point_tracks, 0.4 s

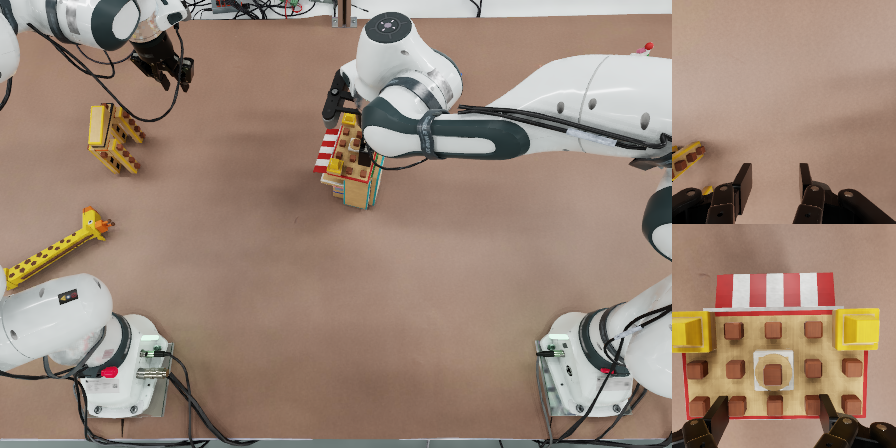R 78 -169 959, 1 35 94, 26 -90 34, 77. L -385 -332 1022, 2 36 93, 98 17 -8, 44. Camera 1038, -1 -35 -94
0: (374.8, 117.7, 0.847)
1: (365.6, 167.5, 0.942)
2: (375.5, 131.0, 0.975)
10: (155.1, 48.6, 0.910)
11: (188.4, 87.5, 1.019)
12: (163.1, 83.8, 1.025)

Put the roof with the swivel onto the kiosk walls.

0: (375.2, 119.1, 0.850)
1: (368.0, 160.6, 0.953)
2: (373.7, 139.5, 0.972)
10: (155.0, 48.6, 0.910)
11: (188.1, 87.5, 1.019)
12: (163.2, 83.8, 1.024)
